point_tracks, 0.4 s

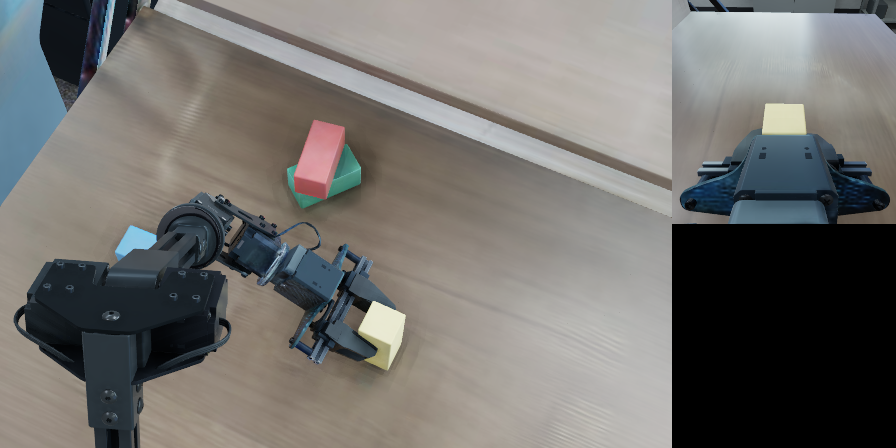R 25 85 870, 81 55 21, -43 79 -43, 29. Camera 851, 0 -46 -89
0: (245.8, 247.1, 0.845)
1: (378.4, 302.0, 0.880)
2: (353.5, 351.6, 0.859)

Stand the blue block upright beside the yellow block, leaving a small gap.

0: (245.9, 247.1, 0.845)
1: (382.3, 294.2, 0.884)
2: (349.4, 359.8, 0.856)
